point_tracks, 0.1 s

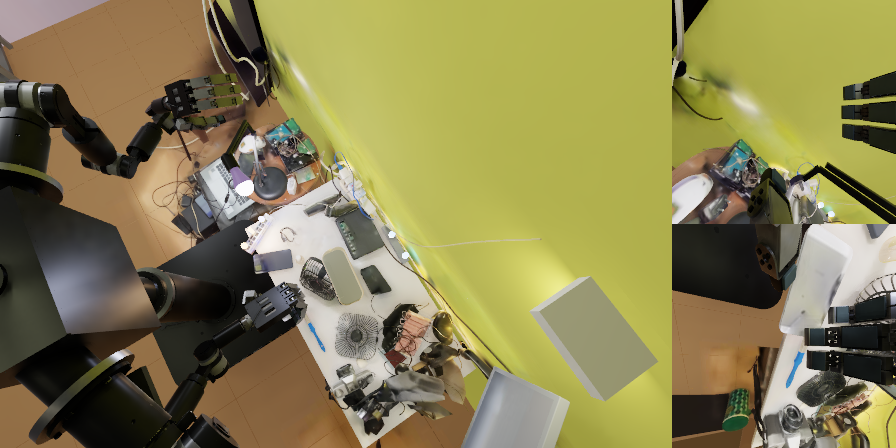R -195 305 1200, 9 58 81, -99 1 10, 38, tips -108 -58 136, -127 -132 123, -79 -123 130, -56 -142 123. L -381 -396 1122, 65 -25 72, 54 -51 -67, 114, tips -112 42 144, -161 174 130, -136 196 129, -109 216 121. Camera 1278, 0 -26 -97
0: (274.7, 293.9, 1.103)
1: (290.4, 307.3, 1.197)
2: (274.9, 307.1, 1.203)
3: (-0.108, -0.058, 0.136)
4: (-0.127, -0.132, 0.123)
5: (-0.079, -0.123, 0.130)
6: (-0.056, -0.142, 0.123)
10: (190.9, 108.3, 1.036)
11: (231.1, 93.2, 1.078)
12: (219.0, 122.5, 1.167)
13: (-0.112, 0.042, 0.144)
14: (-0.161, 0.174, 0.130)
15: (-0.136, 0.196, 0.129)
16: (-0.109, 0.216, 0.121)

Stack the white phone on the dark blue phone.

0: (271.5, 291.1, 1.103)
1: (288.1, 304.0, 1.198)
2: (272.9, 304.9, 1.203)
10: (191.0, 108.0, 1.035)
11: (231.3, 92.9, 1.076)
12: (219.1, 122.2, 1.165)
13: (-0.112, 0.041, 0.144)
15: (-0.135, 0.196, 0.130)
16: (-0.109, 0.215, 0.122)
